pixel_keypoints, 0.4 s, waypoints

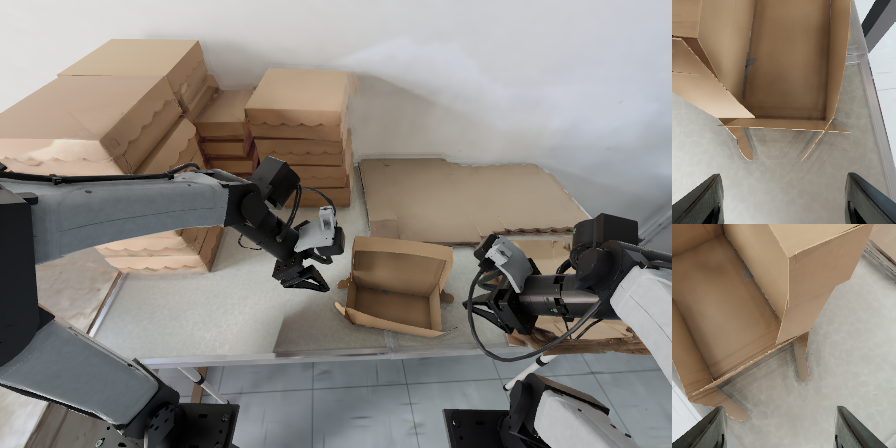R 247 123 513, -47 20 86, 65 -58 49, 53. L -22 90 552, 65 57 50, -8 71 -70, 59. Camera 572, -3 -69 -72

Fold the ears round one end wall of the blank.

R721592516640639476646580503 L434525536473619507485544550
